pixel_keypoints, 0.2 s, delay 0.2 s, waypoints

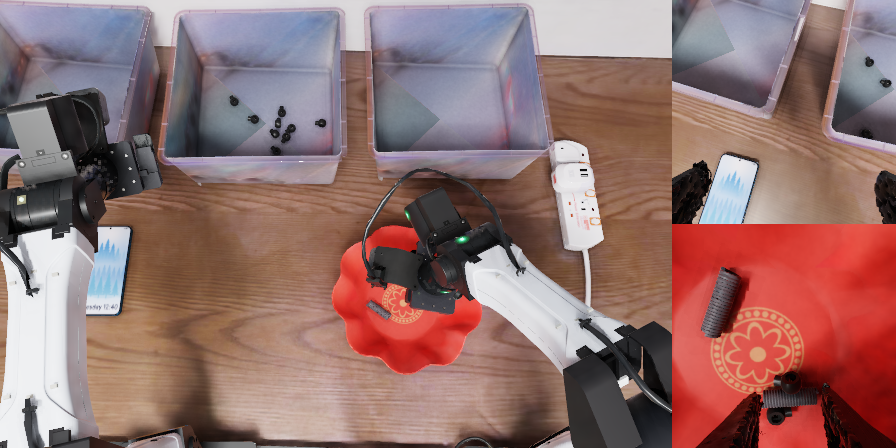R 131 99 883, -16 27 95, 16 -94 29, 32. L -302 -86 738, -14 -31 94, 98 -19 8, 89. Camera 914, 1 -35 -94

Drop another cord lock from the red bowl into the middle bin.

R600574538576626528579577533 L251437500318395500236416500
